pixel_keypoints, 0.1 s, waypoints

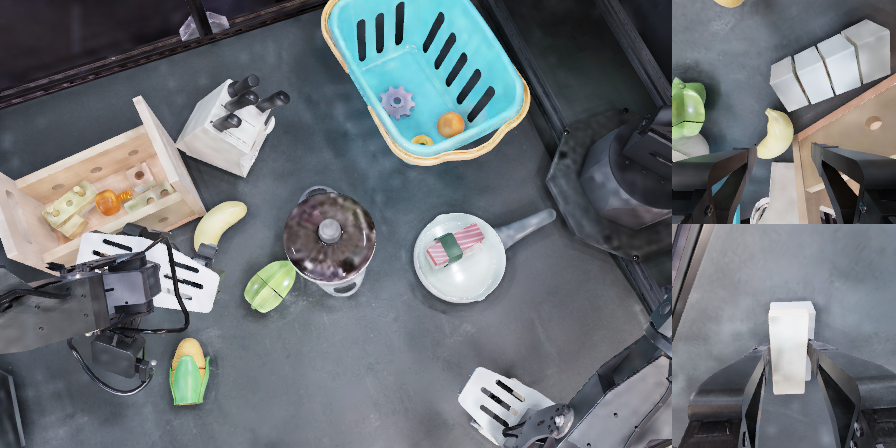R 201 227 634, -1 28 96, -80 -57 15, 26. L -182 27 651, 9 -13 99, -95 -29 5, 50. Camera 704, 1 -27 -96

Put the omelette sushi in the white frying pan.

R714798481682794488667777482 L309569501325525501379552502
